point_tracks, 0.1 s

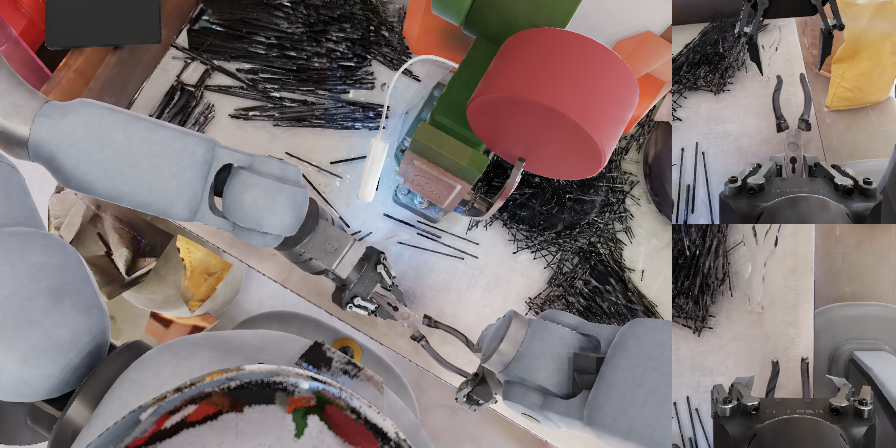R 193 191 812, -1 21 98, -52 84 -18, 78. L 88 124 845, 56 51 65, -58 80 -13, 23. Camera 920, 0 -21 -98
0: (500.1, 364.9, 0.694)
1: (492.4, 331.8, 0.821)
2: (458.7, 393.8, 0.803)
10: (351.8, 272.1, 0.767)
11: (389.0, 322.5, 0.842)
12: (405.8, 298.0, 0.848)

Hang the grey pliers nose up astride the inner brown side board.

0: (508.3, 368.6, 0.685)
1: (499.7, 334.5, 0.812)
2: (465.5, 397.4, 0.794)
10: (335.6, 256.9, 0.761)
11: (377.9, 301.0, 0.840)
12: (386.2, 289.7, 0.842)
